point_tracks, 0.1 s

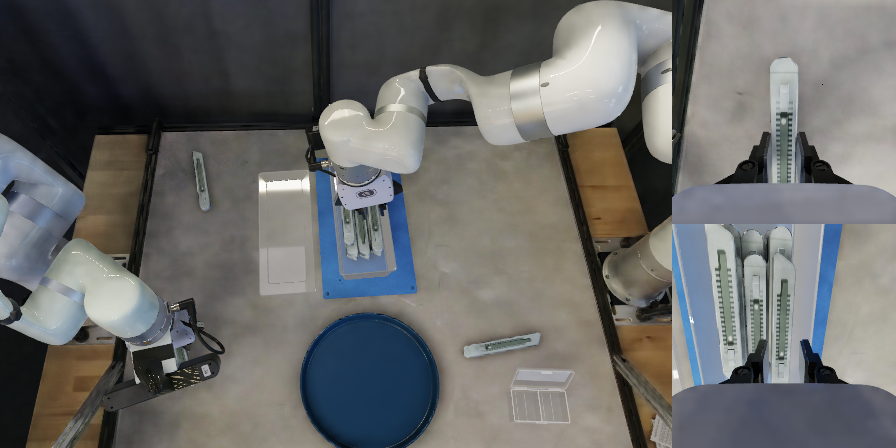R 71 -30 992, 20 41 89, 97 -20 -13, 27. L -290 221 929, 0 43 90, 94 -31 14, 22. Camera 978, -1 -43 -90
0: (363.1, 178.8, 0.885)
1: (360.6, 211.2, 0.995)
2: (384.2, 206.4, 0.989)
10: (156.4, 328.6, 0.821)
11: (188.8, 340.6, 0.932)
12: (166.1, 348.5, 0.926)

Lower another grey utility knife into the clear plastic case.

0: (369.7, 193.4, 0.871)
1: (367.0, 227.0, 0.979)
2: (389.6, 219.2, 0.976)
10: (156.3, 328.6, 0.821)
11: (182.8, 342.6, 0.931)
12: (172.1, 346.4, 0.928)
